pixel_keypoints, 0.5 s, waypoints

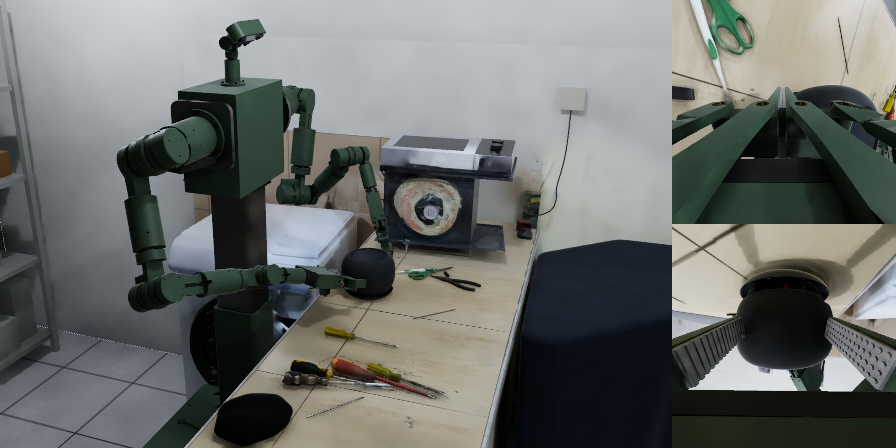R 52 163 2038, 63 9 77, -74 -23 63, 85. L 164 110 2148, 23 97 -11, -4 -10 -99, 0. Camera 920, 0 -94 -34

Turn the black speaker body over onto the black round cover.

R491579498530588498503573498 L543496500552551500552551500
